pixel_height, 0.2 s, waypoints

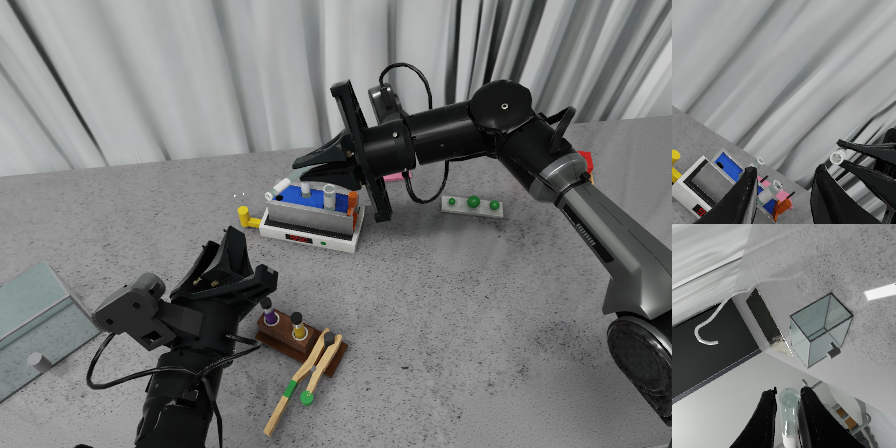R -33 420 402, -92 38 6, 33 86 -39, 9. L -121 426 293, 2 1 100, 73 -68 -1, 28. Camera 657, 0 80 60, 100 0 0

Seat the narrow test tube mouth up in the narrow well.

R295182221473503505491 L225245234502501503500
